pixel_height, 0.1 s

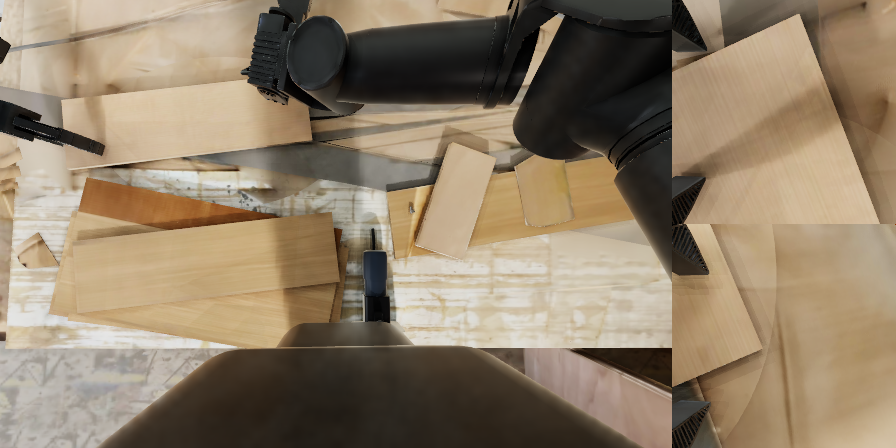R -91 551 336, -4 94 34, 96 13 -25, 103. L -577 566 206, 12 99 -3, 96 -12 -25, 103. Camera 561, 2 100 5, 100 -2 0

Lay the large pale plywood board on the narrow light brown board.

R291099000498501501499 L091149000501499502499
